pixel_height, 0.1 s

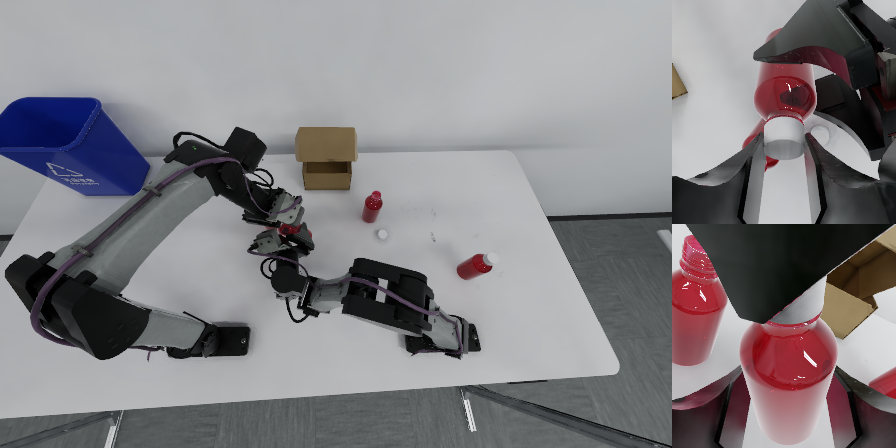R -101 614 286, -10 -3 99, 89 -44 8, 56. L -137 542 280, 49 87 -1, -31 16 -94, 30. Camera 728, 3 90 44, 100 -3 0

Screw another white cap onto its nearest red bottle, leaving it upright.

R297231098498502493496 L276218186500500500490
